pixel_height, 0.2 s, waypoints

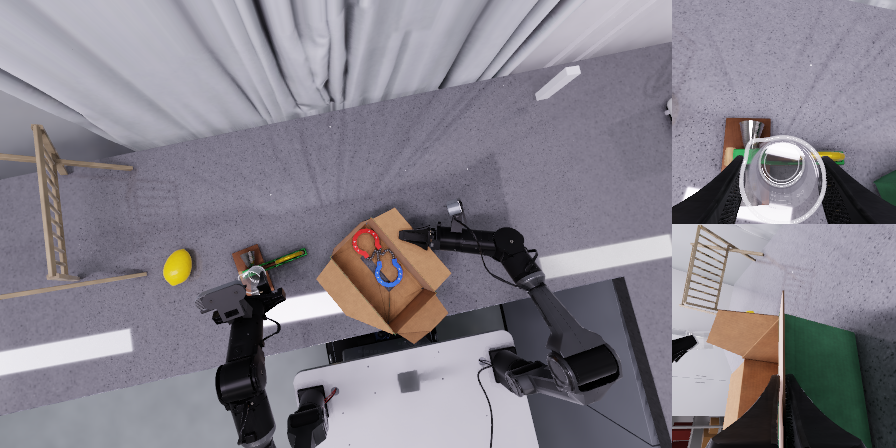R 166 752 33, -96 26 10, 28 92 26, 3. L -182 673 -71, -16 79 59, 94 -6 34, 48. Camera 867, 0 100 8, 100 0 0

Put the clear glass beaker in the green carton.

R403238108496496502497 L265283187500501500490
